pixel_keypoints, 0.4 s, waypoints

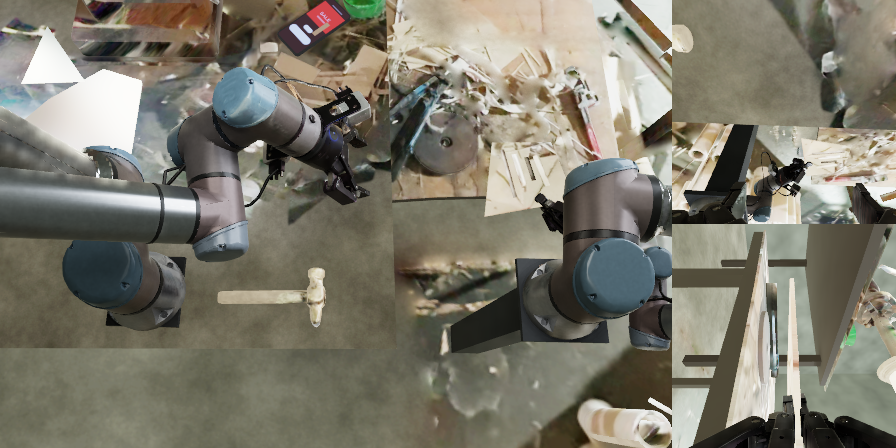R 515 -62 1372, -68 -70 22, 0 -30 -95, 6. L 49 -95 951, 58 24 78, -2 -95 30, 88. Camera 1357, 0 -30 -95

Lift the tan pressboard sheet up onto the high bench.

R737476416686449406689444410
